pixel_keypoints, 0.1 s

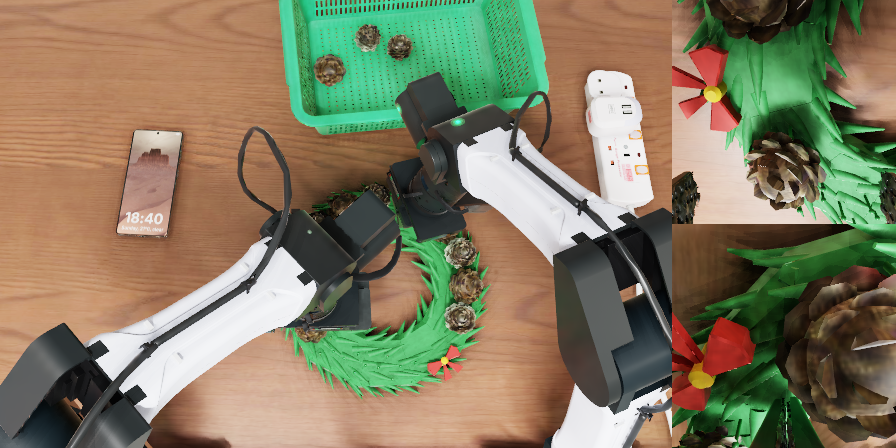R 92 -3 905, -22 33 92, 33 91 -25, 0. L -28 106 823, -1 32 95, 100 -2 2, 83. Camera 899, 1 -32 -95

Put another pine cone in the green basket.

R604467520575510517580531516 L473615519517643517431649515
